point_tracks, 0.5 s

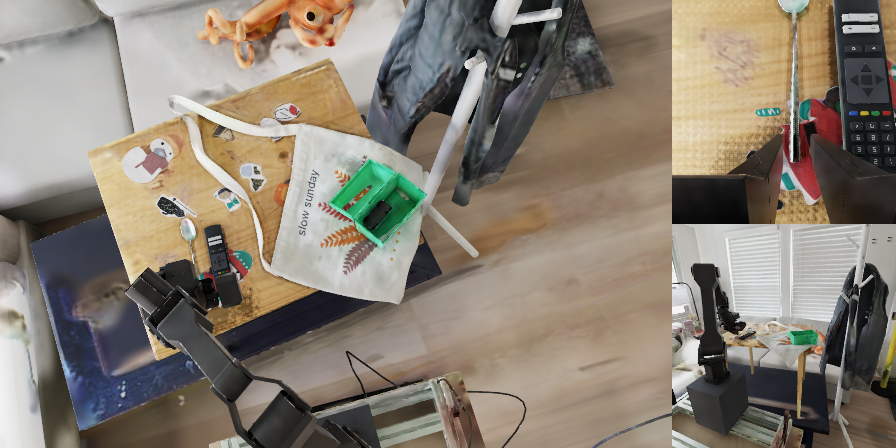R -282 133 1085, -11 -17 98, 97 -25 7, 18. Camera 1105, 0 -29 -96
0: (187.7, 308.7, 0.967)
1: (187.8, 291.8, 1.084)
2: (206.2, 287.0, 1.086)

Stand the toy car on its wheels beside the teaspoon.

0: (184.0, 304.7, 0.940)
1: (178.9, 289.7, 1.055)
2: (208.9, 282.0, 1.060)
